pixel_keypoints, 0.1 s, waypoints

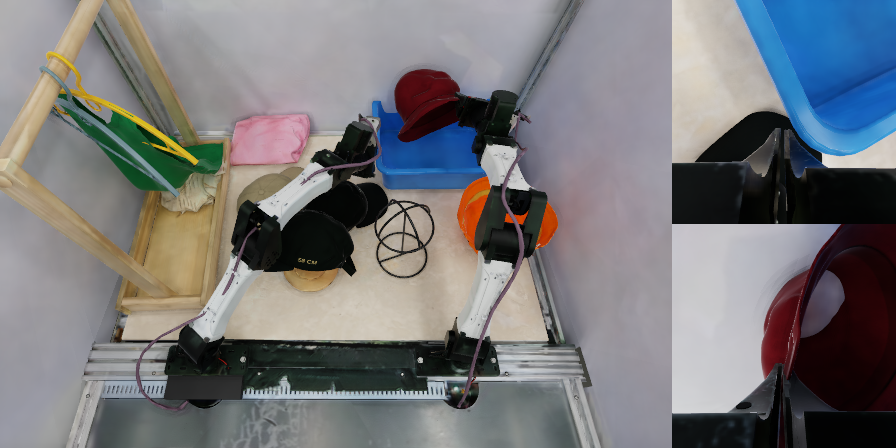R 345 -350 1021, -1 -70 71, -21 70 69, 1. L 105 -169 1091, 47 -28 84, 88 26 -41, 0. Camera 983, -2 -50 -87

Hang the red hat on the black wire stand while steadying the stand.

R642329460629290462626297457 L518424502539416502532414502
